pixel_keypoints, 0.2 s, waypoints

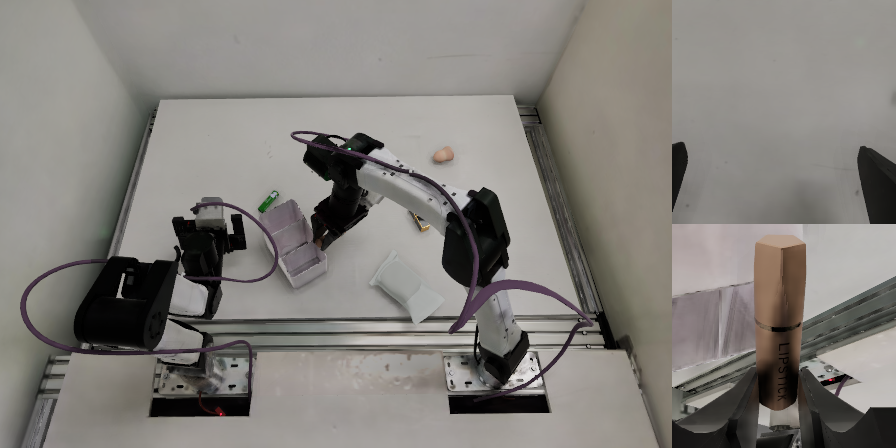R -27 34 901, -17 56 81, 69 65 -31, 20. L -284 0 998, -12 -72 68, 99 -5 13, 90. Camera 939, -1 -50 -86

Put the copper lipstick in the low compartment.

R494472484480523476487532482 L377559500
